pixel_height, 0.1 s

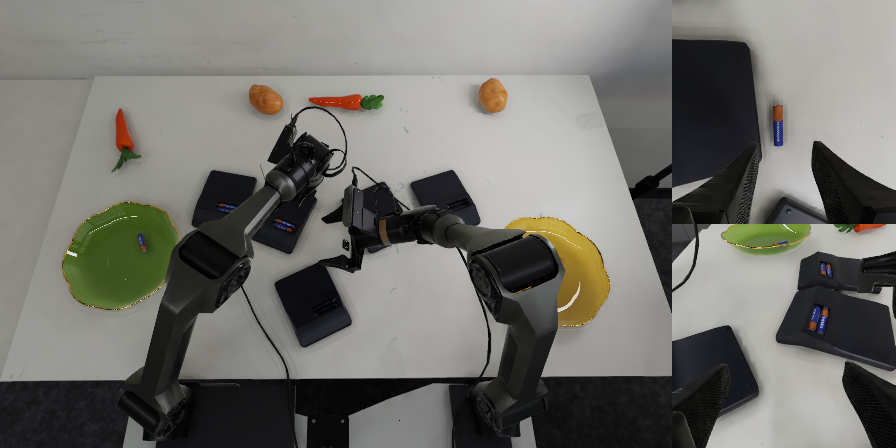R -17 797 314, -87 50 4, 6 1 100, 94. L -58 802 465, -6 95 32, 44 -26 86, 41. Camera 857, 0 91 41, 100 0 0

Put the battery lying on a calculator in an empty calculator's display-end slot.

R327241060 L311182042490503488479
